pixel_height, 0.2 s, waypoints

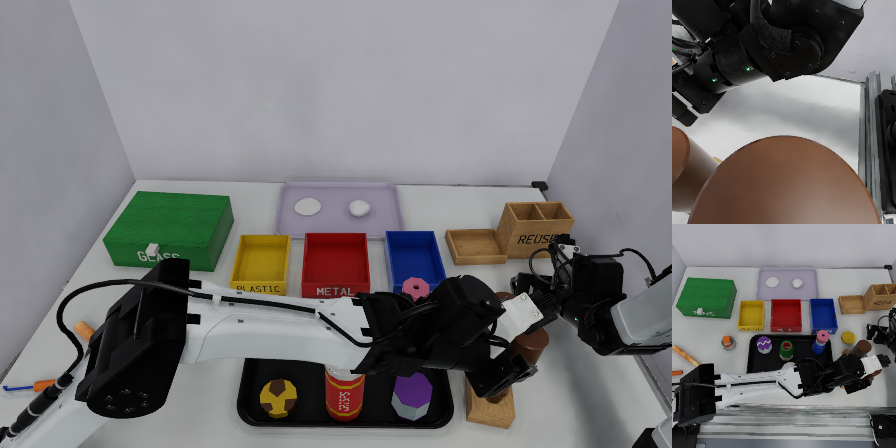R 405 633 545, 2 55 84, -99 -8 8, 94. L 257 524 324, 84 50 22, 25 1 -97, 48. Camera 677, 1 66 75, 100 -1 0

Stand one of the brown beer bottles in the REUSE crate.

R539285044 L516342178497495500455
